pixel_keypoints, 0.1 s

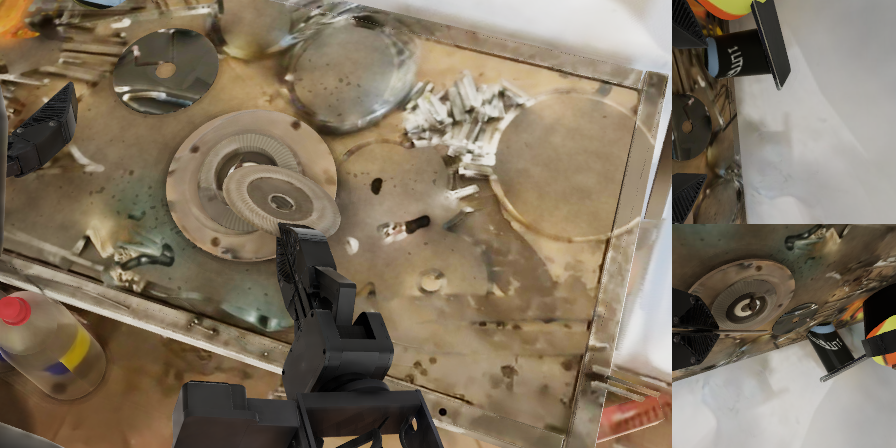R -36 12 678, -26 -68 69, 35 -73 -59, 2. L -267 -143 697, 44 -67 60, 89 40 -22, 103. Camera 700, -5 -42 -91

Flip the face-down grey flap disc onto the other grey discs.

R475635520439496518439474520
